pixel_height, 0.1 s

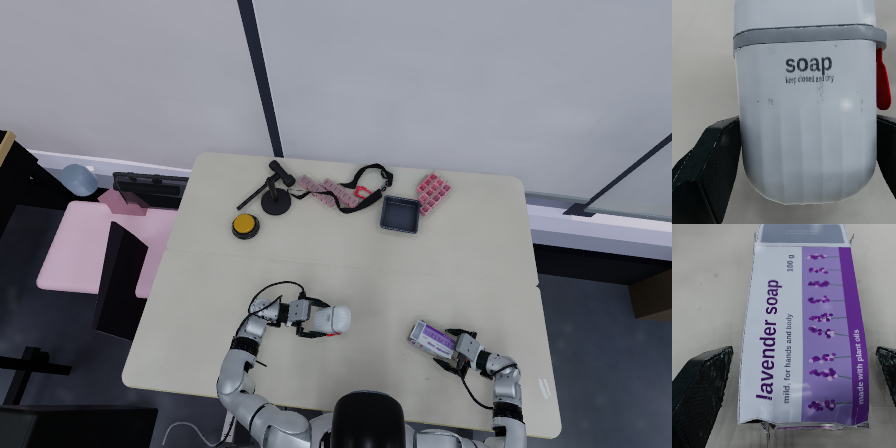R 293 1093 143, -71 59 39, 49 2 87, 81. L -24 1043 201, 93 35 -10, -10 0 -99, 67. Camera 1116, 0 91 42, 100 0 0

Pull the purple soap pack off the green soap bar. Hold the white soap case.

R443346024500500500497 L325320074500500500459
